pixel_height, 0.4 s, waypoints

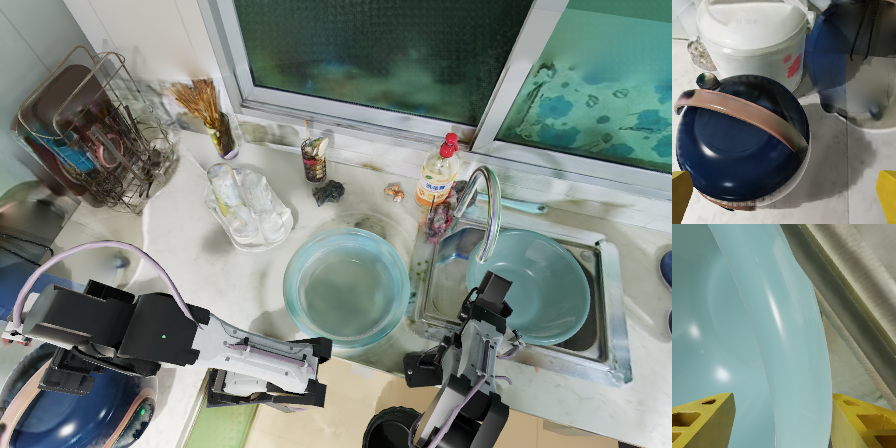R 382 961 277, 48 83 28, -72 56 -42, 45. L -400 577 131, -80 60 11, 13 0 99, 94. Camera 972, -1 87 49, 100 1 0

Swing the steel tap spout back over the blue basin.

R492311061492487500513 L074337395
